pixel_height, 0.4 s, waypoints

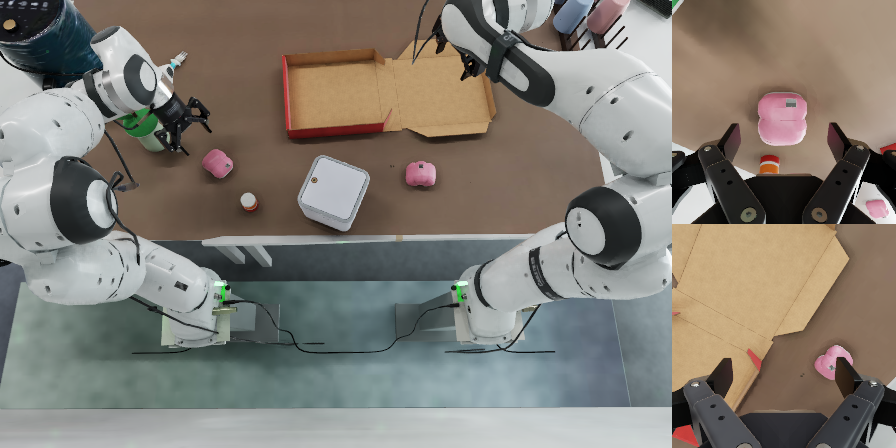R 270 860 632, -1 100 -2, 58 -1 -82, 87. L -375 1054 529, 30 92 -26, 63 1 78, 85. Camera 1131, 0 96 27, 100 0 0

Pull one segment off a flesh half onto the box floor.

R451067267502501500500 L210157025500501500499
